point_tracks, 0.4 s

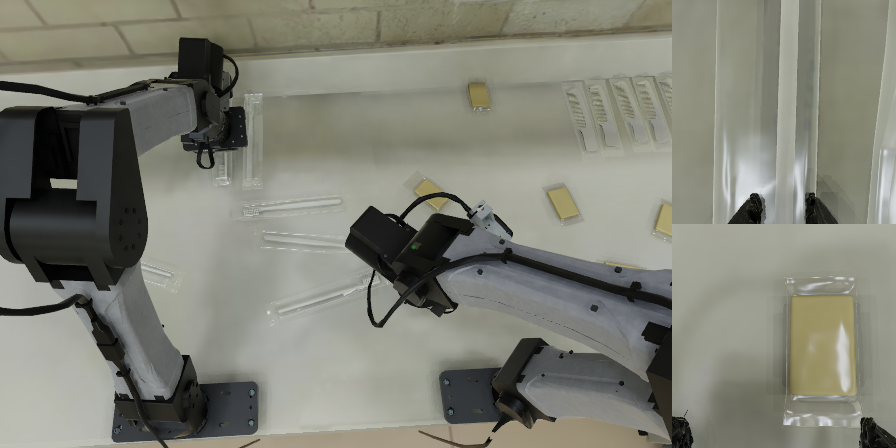R 175 49 674, 42 -9 90, 63 75 -22, 62. L -200 -154 808, -4 -1 100, 100 -8 4, 17. Camera 702, -2 -39 -92
0: (434.4, 270.8, 0.565)
1: (434.1, 235.8, 0.683)
2: (471.3, 277.3, 0.664)
10: (209.0, 124.6, 0.688)
11: (235.2, 138.0, 0.808)
12: (214.7, 139.6, 0.807)

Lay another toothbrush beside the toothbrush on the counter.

0: (443.0, 276.6, 0.562)
1: (446.9, 243.0, 0.678)
2: (486.1, 284.2, 0.653)
10: (213.4, 126.0, 0.691)
11: (236.2, 138.2, 0.811)
12: (225.2, 138.9, 0.811)
